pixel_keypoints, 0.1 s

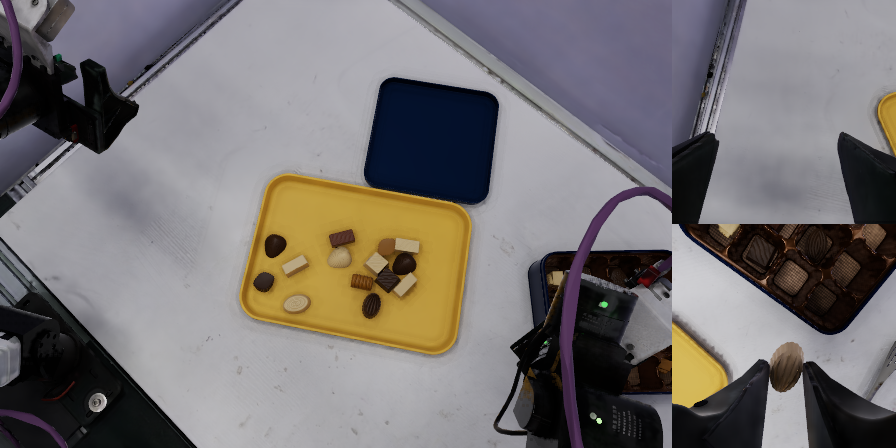R 248 149 607, 48 -3 88, 59 75 -30, 24. L -272 -157 613, 45 -56 69, 86 49 -16, 86. Camera 762, -2 -28 -96

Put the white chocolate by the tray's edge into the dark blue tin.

R749774479738684482765720489 L174365500303329499228265501
